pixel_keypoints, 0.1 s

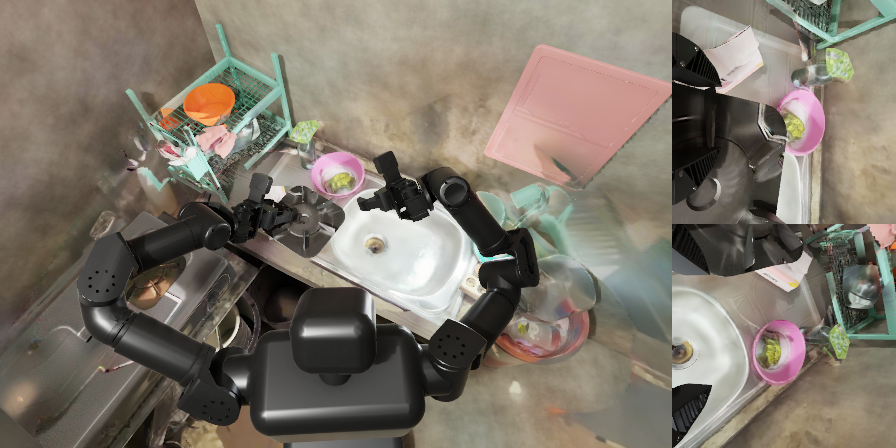R 108 -92 1157, -35 -14 92, 84 -48 25, 94. L -171 -51 1205, 32 -21 93, 90 38 -23, 58. Camera 1444, -2 -48 -88

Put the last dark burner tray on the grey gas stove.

R556457495523465497551441495 L422487488447481493436474486
